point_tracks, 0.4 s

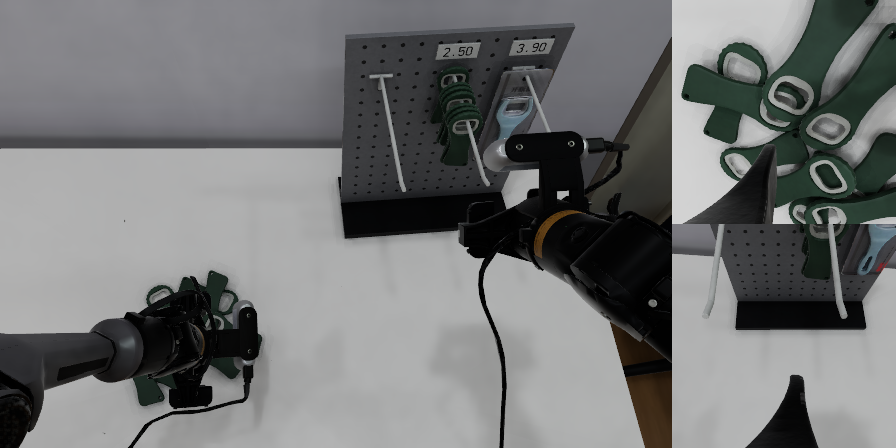R 185 -8 593, -7 -18 98, 100 -7 6, 68. L -201 183 799, -10 26 96, 7 97 -25, 98. Camera 844, 1 -54 -84
0: (560.4, 239.5, 0.475)
1: (467.7, 219.1, 0.590)
2: (547.4, 213.4, 0.595)
10: (184.0, 346.5, 0.684)
11: (197.7, 392.6, 0.784)
12: (197.0, 309.1, 0.814)

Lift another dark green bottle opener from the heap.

0: (560.6, 239.2, 0.475)
1: (467.5, 219.1, 0.590)
2: (547.6, 213.3, 0.595)
10: (128.3, 342.3, 0.649)
11: (184.3, 378.0, 0.756)
12: (110.7, 334.3, 0.764)
